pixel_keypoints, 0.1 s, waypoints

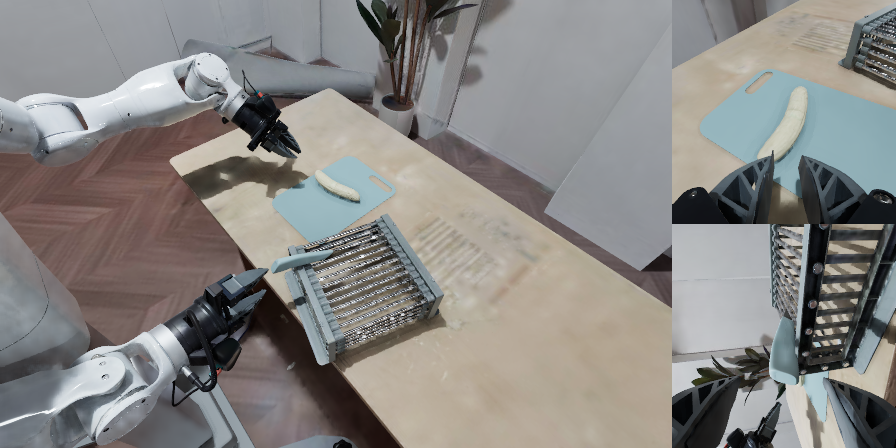R -138 103 627, 64 -45 62, -19 69 70, 61. L -106 -178 898, 75 58 31, -32 73 -60, 17. Camera 679, 0 -63 -78

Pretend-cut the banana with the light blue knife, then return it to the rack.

R366644510426561513425599506 L419346499455399501460389496
